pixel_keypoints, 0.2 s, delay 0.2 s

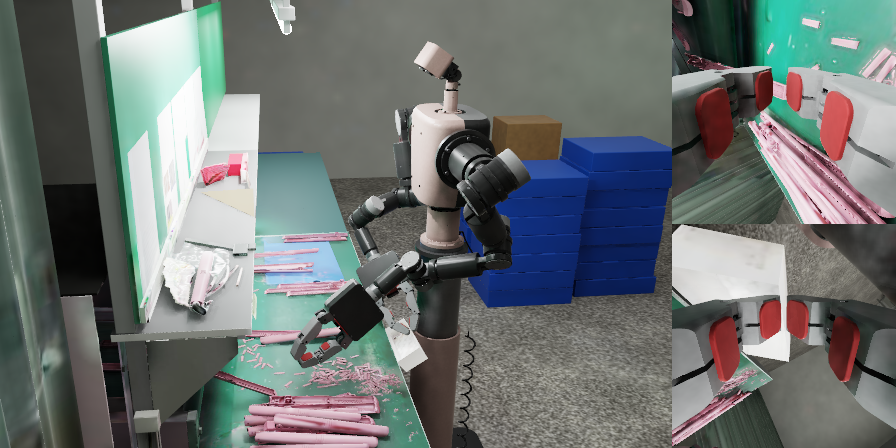R 235 339 2021, 40 83 -38, 87 -47 -11, 9. L -105 371 1765, -76 64 -12, 55 73 42, 22. Camera 1027, 0 -94 -34

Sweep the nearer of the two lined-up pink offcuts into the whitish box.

R558611500571663500578659500 L496666507467717508458700506
